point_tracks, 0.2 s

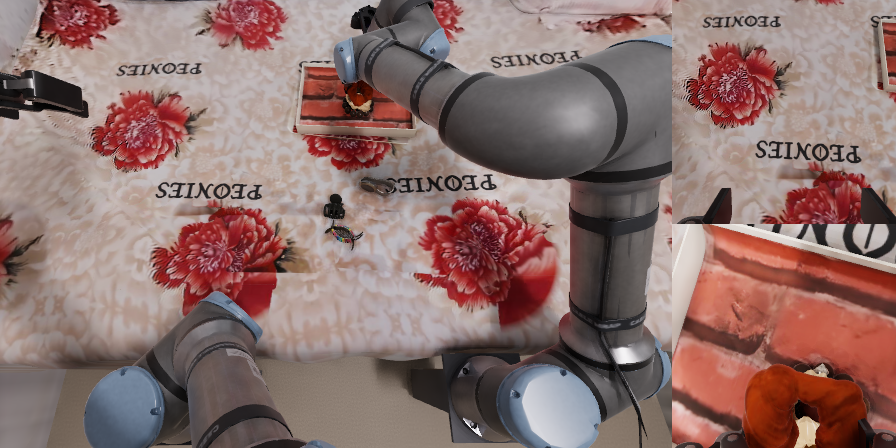R 58 -375 918, -28 31 91, 92 -18 34, 62. L -374 -149 437, -2 -8 100, 100 -2 2, 88. Camera 763, 0 -39 -92
0: (373.5, 55.2, 0.809)
1: (343.4, 89.3, 0.904)
2: (370.0, 88.0, 0.932)
10: (-52.1, 78.8, 0.318)
11: (93.5, 110.2, 0.438)
12: (10.7, 111.4, 0.437)

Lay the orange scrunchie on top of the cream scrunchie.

0: (373.4, 56.6, 0.811)
1: (339.2, 90.4, 0.902)
2: (373.9, 88.6, 0.939)
10: (-52.1, 78.8, 0.318)
11: (93.5, 110.2, 0.438)
12: (10.6, 111.4, 0.436)
